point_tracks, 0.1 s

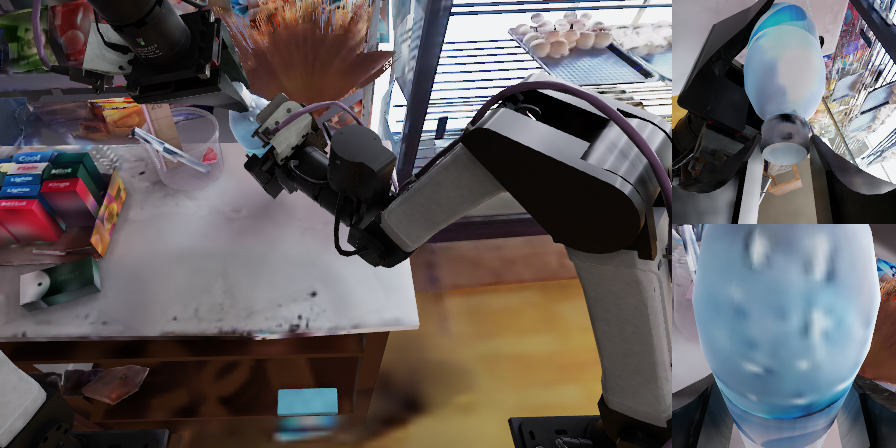R -104 -121 629, -74 -59 33, 65 -75 12, 61. L -121 -157 508, 20 32 92, -3 -94 33, 31. Camera 546, 2 -62 -78
0: (324.4, 187.7, 0.589)
1: (247.4, 162.4, 0.624)
2: (284.0, 122.9, 0.634)
10: (180.8, 15.3, 0.397)
11: (236.2, 75.6, 0.517)
12: (233.9, 111.2, 0.500)

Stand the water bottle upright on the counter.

0: (324.7, 186.8, 0.589)
1: (256.4, 150.9, 0.624)
2: (274.6, 131.2, 0.629)
10: (188.1, 22.2, 0.405)
11: (240.5, 90.3, 0.519)
12: (239.2, 104.1, 0.513)
